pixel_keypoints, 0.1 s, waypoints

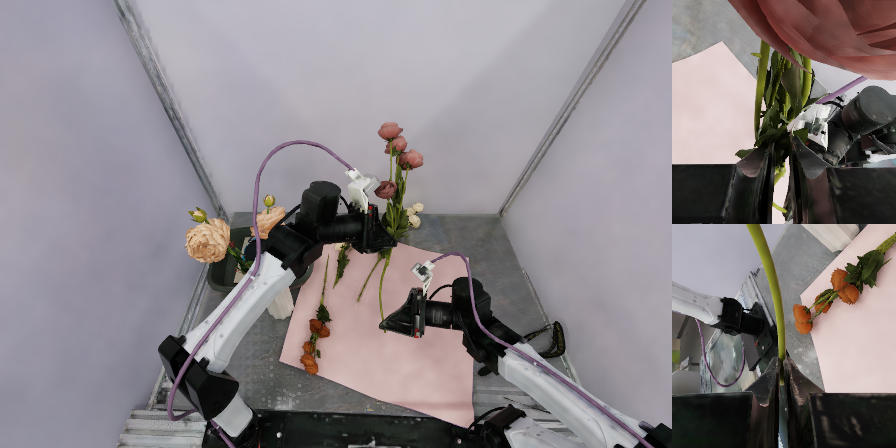R 115 231 674, -93 -3 36, 36 5 93, 3. L 120 34 628, 91 -8 40, 40 25 -88, 8. Camera 884, -2 -64 -77

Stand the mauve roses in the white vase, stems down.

R603659500548648505549645495 L506530501558521507553516496
